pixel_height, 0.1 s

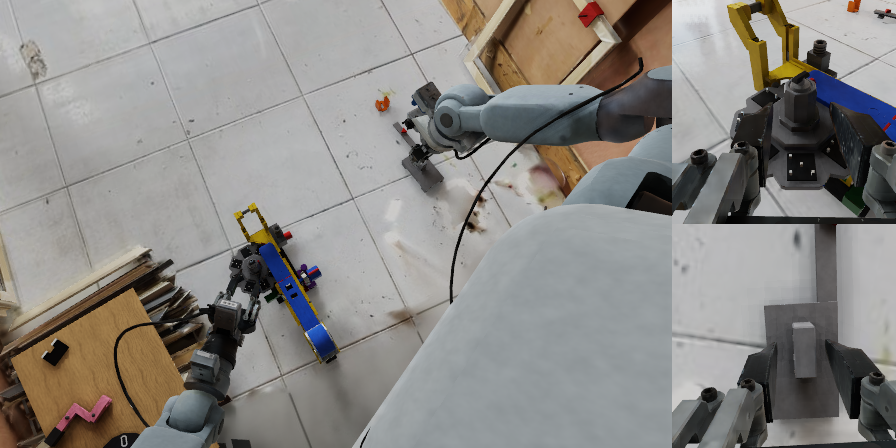R 191 1136 538, -10 98 15, 82 0 57, 34. L -173 1068 250, 22 34 91, 97 1 -24, 37. Camera 1181, 0 95 32, 100 0 0

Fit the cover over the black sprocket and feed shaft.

R420160038501500499492 L249276113500500500499
